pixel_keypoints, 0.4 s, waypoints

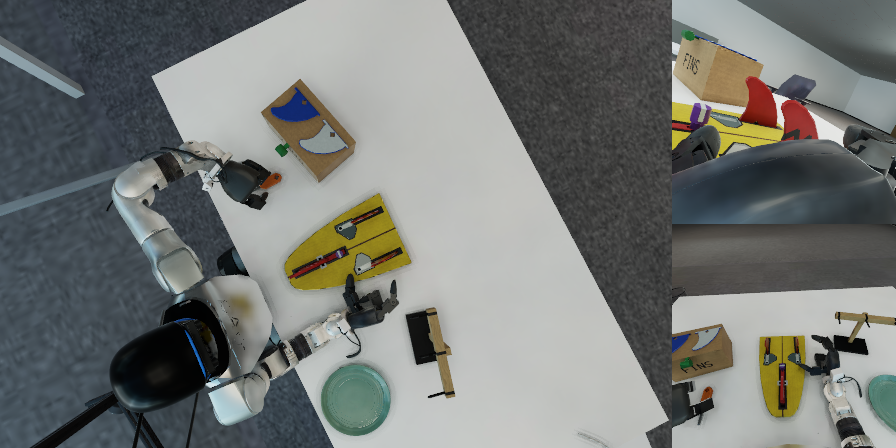R 88 137 972, 0 -98 -17, 92 7 -38, 96, tips -31 27 119, -31 140 121, -53 48 55. L -197 -100 1012, 22 -7 97, 47 88 -5, 50, tips 28 52 122, 32 119 119, 58 47 55. Camera 1049, 0 -4 -100

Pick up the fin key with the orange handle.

R535653500 L404437510431455509420423508t500500500i500500500
